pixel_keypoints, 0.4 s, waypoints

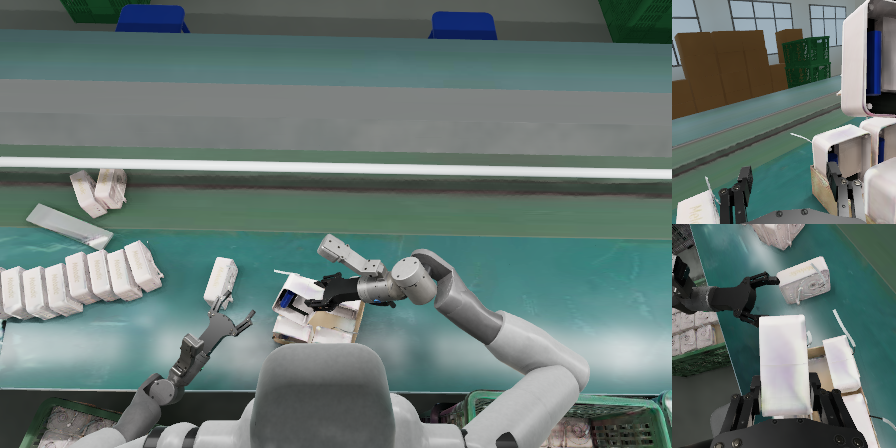R -48 155 1001, -76 19 62, 35 -69 64, 42. L -239 198 1119, 61 -76 25, 79 58 -18, 71. Camera 1258, 2 -43 -90

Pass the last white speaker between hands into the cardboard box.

R503592504472608540475596509 L359675479401626526365607523
